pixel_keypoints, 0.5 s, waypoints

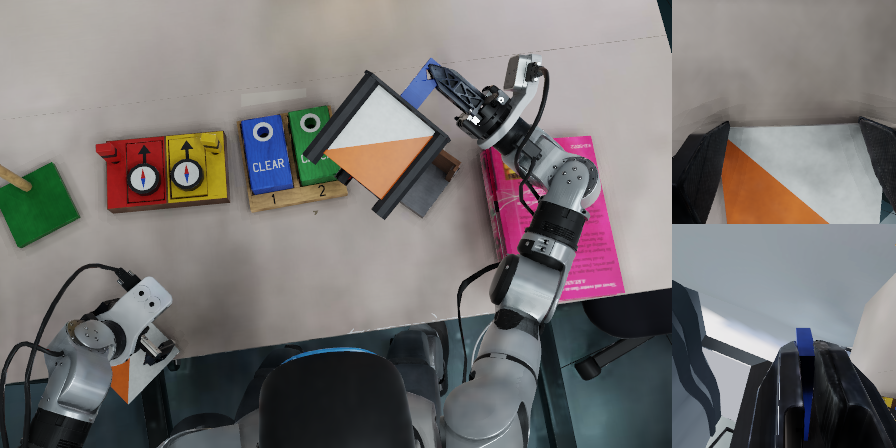R 118 -182 757, -78 -62 -12, -4 -14 99, 8. L -259 142 900, 22 -2 98, 72 68 -15, 73. Camera 921, 0 -23 -97

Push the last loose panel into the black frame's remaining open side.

R672368500599273506596275495 L269676500339684500297618500
